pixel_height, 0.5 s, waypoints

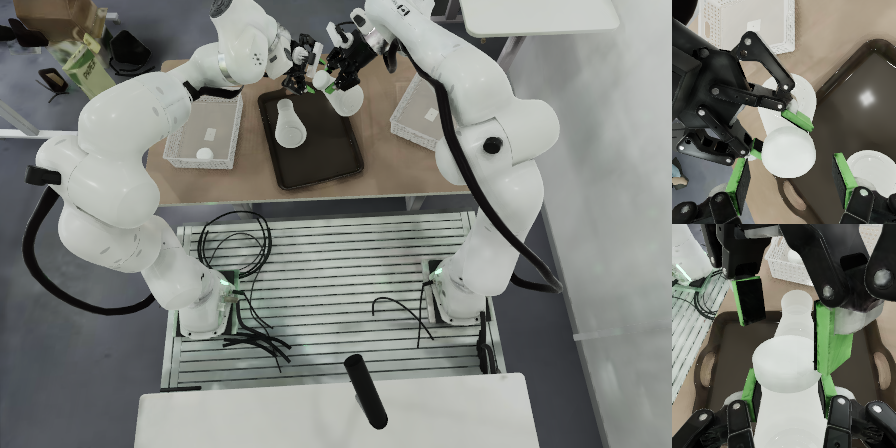R -38 904 785, -74 63 -25, -32 0 95, 47. L -63 869 775, 54 82 18, -38 43 -82, 72. Camera 1143, -1 93 36, 100 1 0

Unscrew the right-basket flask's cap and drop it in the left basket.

R326083238500500499460 L320079260500500500461
